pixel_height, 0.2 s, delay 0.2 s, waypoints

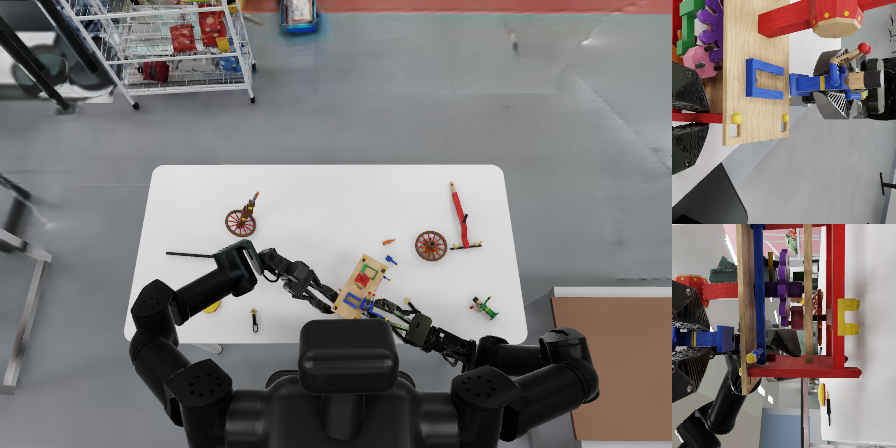R 79 1203 241, -90 -1 43, -43 0 -90, 13. L -12 1283 256, 75 50 -44, -51 0 -86, 8. Camera 1346, -1 93 37, 100 1 0

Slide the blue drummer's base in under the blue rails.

R369308140499500499487 L336308062501500500492
